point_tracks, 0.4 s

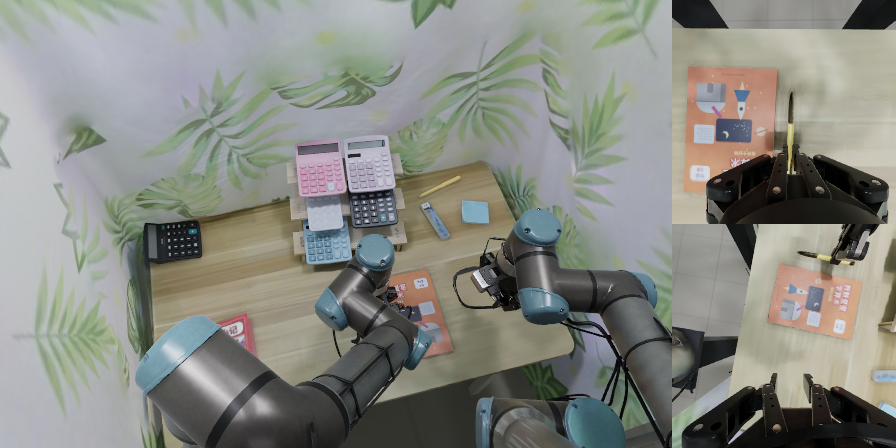R 359 164 1151, 0 51 86, -41 -79 47, 42. L 80 212 1231, 1 51 86, -97 22 -12, 10. Camera 1201, 0 -51 -86
0: (507.7, 273.2, 1.048)
1: (499.6, 307.2, 1.136)
2: (484.8, 284.2, 1.165)
10: (371.1, 290.7, 1.128)
11: (362.7, 311.6, 1.230)
12: (374.3, 308.8, 1.233)

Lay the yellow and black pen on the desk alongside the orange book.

0: (507.6, 273.3, 1.048)
1: (499.5, 307.2, 1.136)
2: (484.8, 284.3, 1.165)
10: (370.0, 294.3, 1.145)
11: (363.3, 314.3, 1.246)
12: (371.9, 312.2, 1.249)
